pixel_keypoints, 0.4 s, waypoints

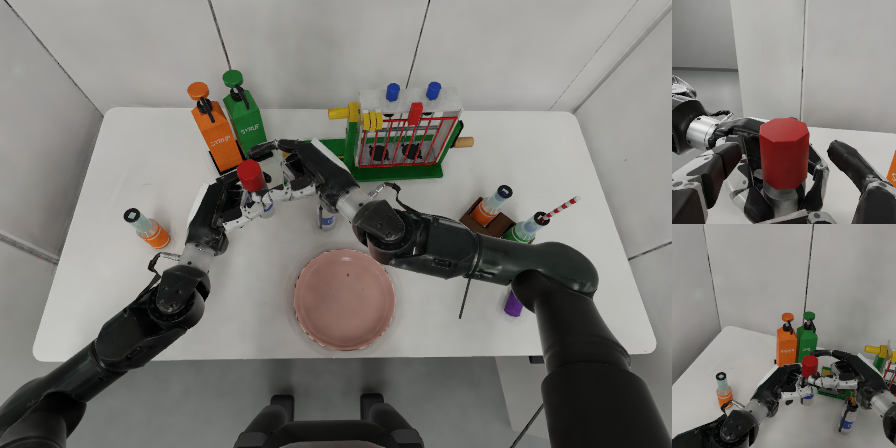R -125 -79 559, -98 21 2, -18 -90 40, 63, tips 2 105 186, 5 192 179, 0 118 110, -25 125 117, -49 124 113. L -114 -63 606, 94 -32 14, -35 -86 38, 17, tips 3 132 186, 4 166 183, 10 119 114, 34 124 118, 58 125 113. Camera 717, 3 -40 -92

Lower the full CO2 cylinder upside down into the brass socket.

R490401496419459501414395496 L365478500432438495436452505t500499500i500500500
